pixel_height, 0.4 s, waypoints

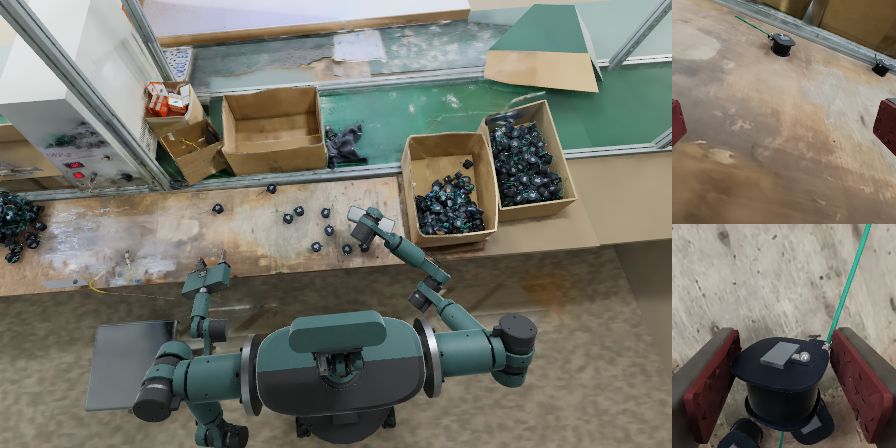R 99 1180 500, 1 96 29, 93 10 -34, 40. L -451 1180 378, -8 37 93, 93 -31 21, 86. Camera 1257, -1 92 39, 100 1 0

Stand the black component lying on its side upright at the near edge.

R375233068553486490472 L212257079500500500500
